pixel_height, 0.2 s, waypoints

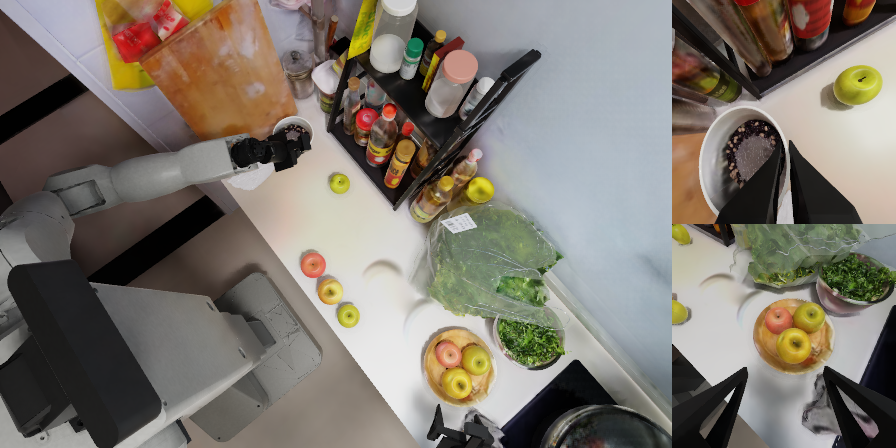R 297 970 -246, 18 70 69, 97 0 -25, 89. L -108 1009 467, 54 76 36, 22 28 -93, 9. Camera 1110, 0 97 23, 100 0 0

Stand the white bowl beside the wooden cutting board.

R457415140500500500501 L298153065499497501491
